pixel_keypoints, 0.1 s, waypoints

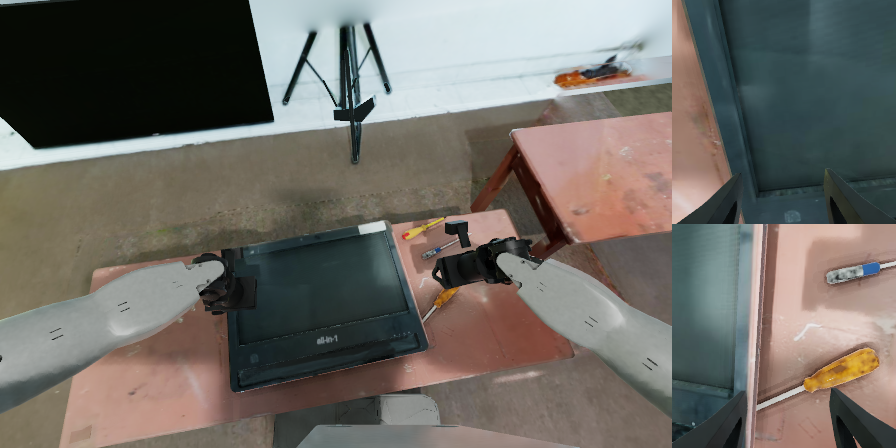R 257 114 782, -26 24 94, 94 -14 30, 51. L -218 183 775, 4 43 90, 99 -11 1, 49. Base. Camera 898, 0 -47 -88

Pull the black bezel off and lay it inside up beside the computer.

R613558513570575506595568509 L365611488401628490368639481 B499500500
